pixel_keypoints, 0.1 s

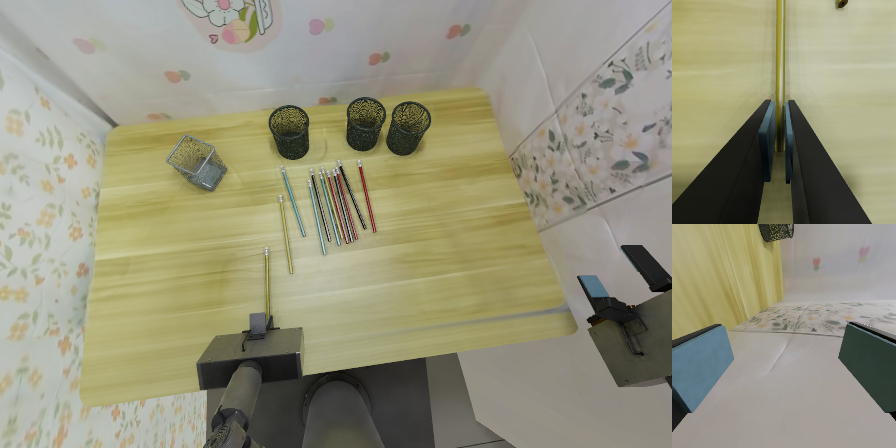R 425 70 455, -2 -79 62, 4 -62 -79, 82. L -137 202 585, -6 -12 99, 100 -8 5, 7. Camera 640, 3 -30 -95

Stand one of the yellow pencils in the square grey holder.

R826691503 L418705487435651489426653490
